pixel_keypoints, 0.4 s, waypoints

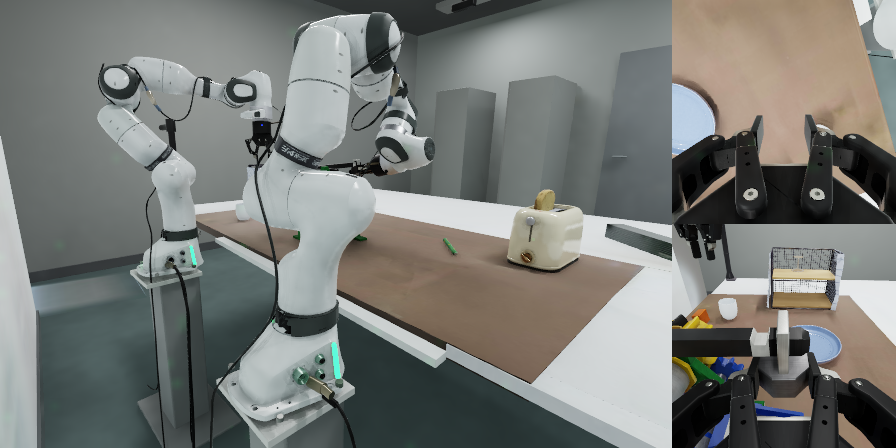R 76 -194 1293, -60 7 79, 78 -16 61, 43. L -303 -259 1433, 0 98 21, -97 5 -24, 43. Camera 327, 0 -98 -22

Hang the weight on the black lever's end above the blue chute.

R539413492515424503519423484 L427363500418408499436408501
